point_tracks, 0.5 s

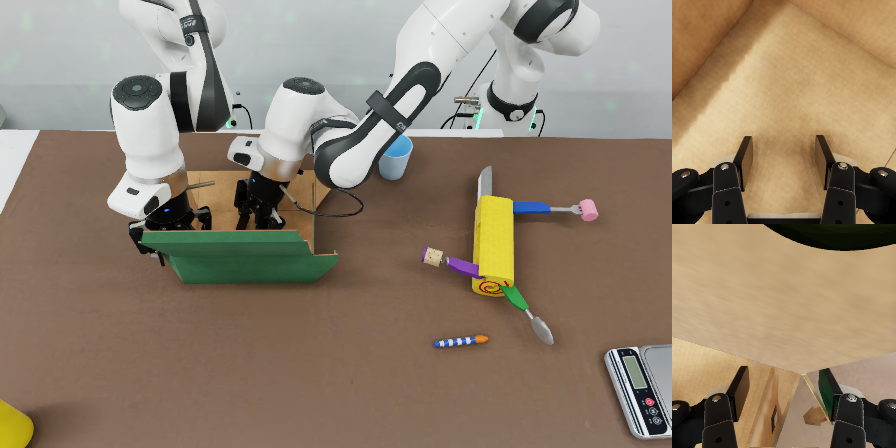R -292 60 982, -2 73 68, -94 22 -26, 60. L -179 23 1074, -37 75 55, -59 -64 49, 52. Camera 896, 0 -59 -81
0: (167.0, 207.6, 0.900)
1: (201.5, 251.2, 0.992)
2: (157.6, 261.1, 0.971)
10: (266.1, 189.1, 1.008)
11: (239.7, 223.9, 1.091)
12: (257.7, 247.1, 1.056)

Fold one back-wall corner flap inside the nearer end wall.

0: (165.1, 206.7, 0.889)
1: (195.2, 252.2, 0.977)
2: (165.4, 252.9, 0.975)
10: (268.6, 197.4, 1.031)
11: (244.4, 230.1, 1.117)
12: (262.5, 253.2, 1.083)
